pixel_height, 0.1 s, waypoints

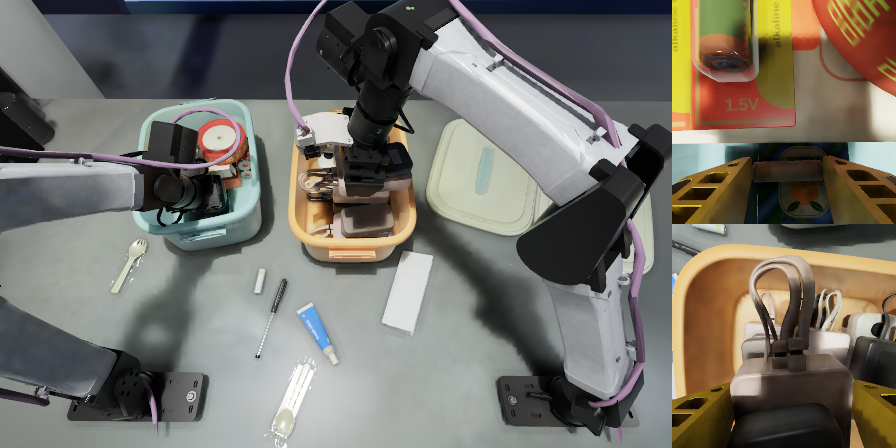R 21 421 337, -25 97 3, -13 -7 99, 73. L -282 568 385, -10 85 52, 98 -1 21, 48. Camera 608, 0 87 49, 100 0 0

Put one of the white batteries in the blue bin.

R375178183500499500459 L203195039500500500513
